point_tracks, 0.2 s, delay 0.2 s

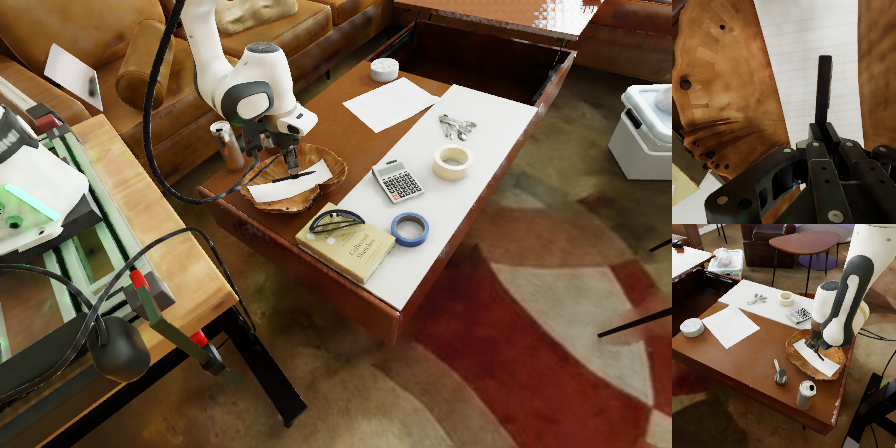R -118 -140 941, 7 64 77, -26 -73 63, 9. Camera 699, -9 -61 -79
0: (285.8, 138.2, 0.849)
1: (294.9, 177.3, 0.932)
2: (293.0, 170.7, 0.950)

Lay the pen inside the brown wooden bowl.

0: (287.7, 143.3, 0.869)
1: (297.0, 179.1, 0.957)
2: (295.4, 174.6, 0.969)
